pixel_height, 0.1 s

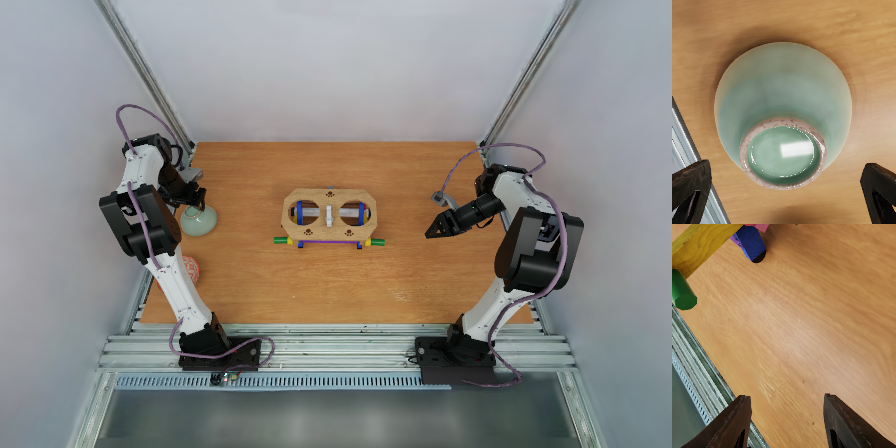R 268 729 397, -67 74 -9, 64 63 44, 39. L -456 771 519, 0 100 -1, 98 0 -18, 82. Camera 858, 0 86 51, 100 0 0

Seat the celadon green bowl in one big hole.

R432234130500500500499 L191208074501500500501
